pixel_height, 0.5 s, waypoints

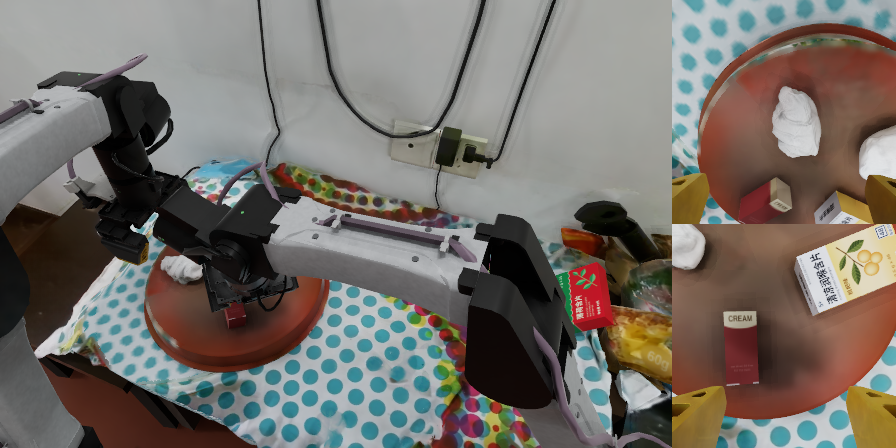R -123 535 360, -13 89 44, 94 -2 33, 63. L -279 515 438, -4 100 2, 32 0 95, 81. Camera 674, 0 75 66, 100 0 0

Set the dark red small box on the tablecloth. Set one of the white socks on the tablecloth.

R231287122503499503499 L169242132497487496499
